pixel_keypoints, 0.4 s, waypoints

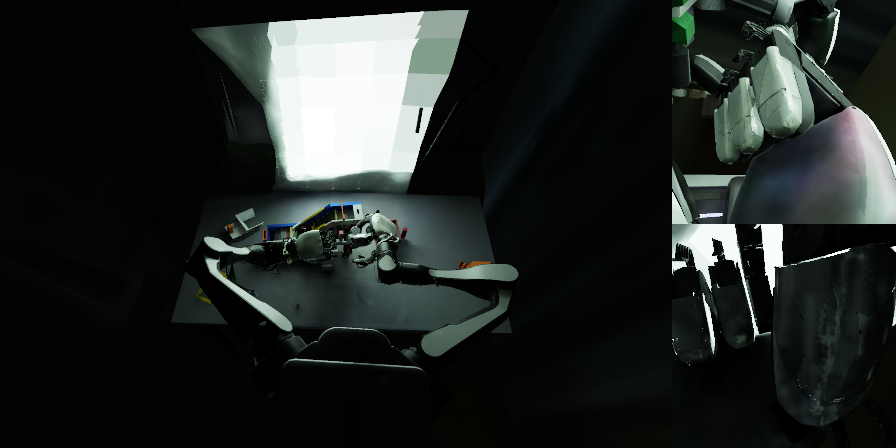R 67 26 1172, -80 -16 58, -51 68 -53, 34, tips 30 100 74, 32 41 79, 27 73 8, 43 70 -3, 56 69 -17. L -6 104 1201, 69 49 53, 71 -38 -59, 14, tips 27 -89 77, 28 -48 79, 22 -72 16, 38 -71 6, 54 -70 -5. Camera 1221, 2 -54 -84

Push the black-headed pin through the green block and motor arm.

R552521500522508492518515507 L473516504501539509496541502t500500500i500500500m500500500r500500500
